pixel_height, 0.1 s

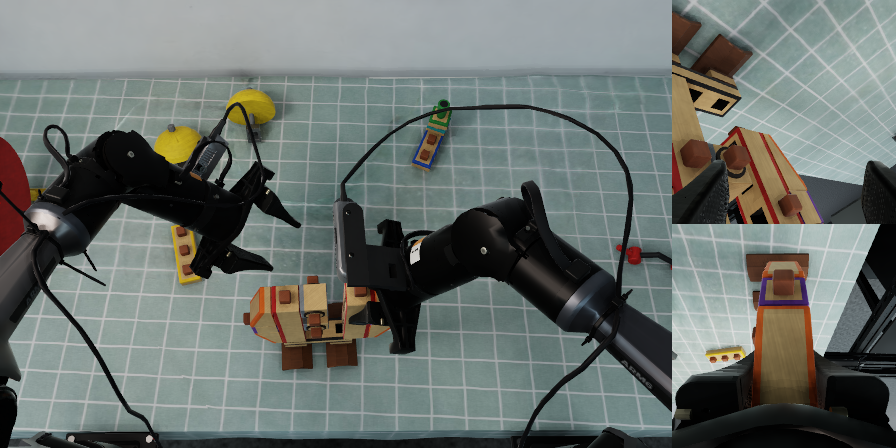R 25 663 190, -51 86 -4, 6 -1 -100, 31. L -76 666 270, 64 77 -4, 55 -42 73, 56. Camera 852, 0 92 40, 100 0 0

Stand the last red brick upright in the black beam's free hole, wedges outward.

R357299185501501500469 L275240185500500500501
